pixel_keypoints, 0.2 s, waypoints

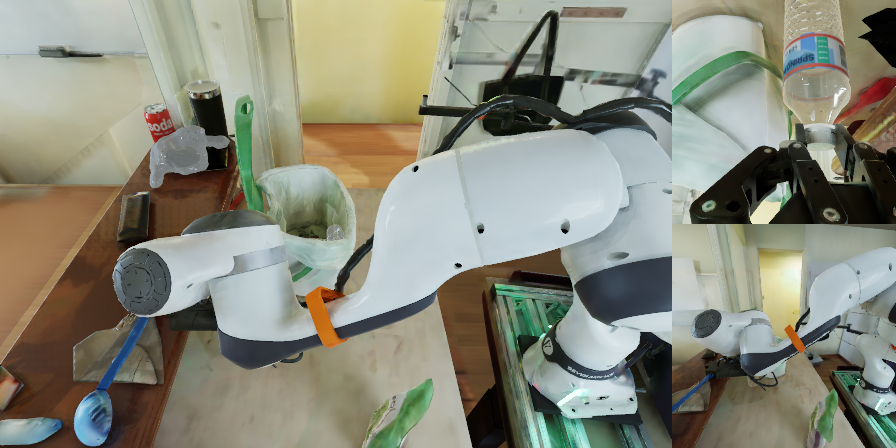R -185 63 701, 4 2 100, -100 -3 4, 29. Camera 726, 0 -72 -69

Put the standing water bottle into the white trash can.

R377548400407541419397540417
